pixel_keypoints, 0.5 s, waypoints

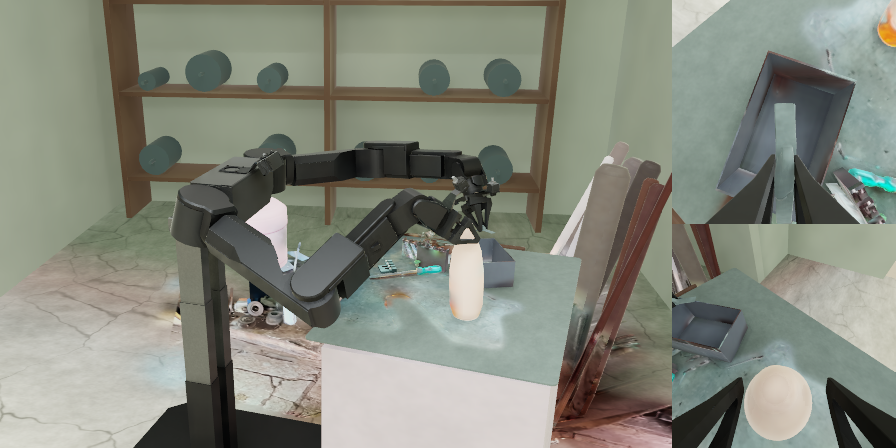R 307 24 1600, 79 40 46, 35 31 -88, 65. L 401 8 1884, 23 97 -11, -90 16 -41, 13. Base. Camera 787, 0 -94 -34

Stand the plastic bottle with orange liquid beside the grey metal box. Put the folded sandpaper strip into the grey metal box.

R583482495610507497630526493 L646458486651523489657522485 B500500500
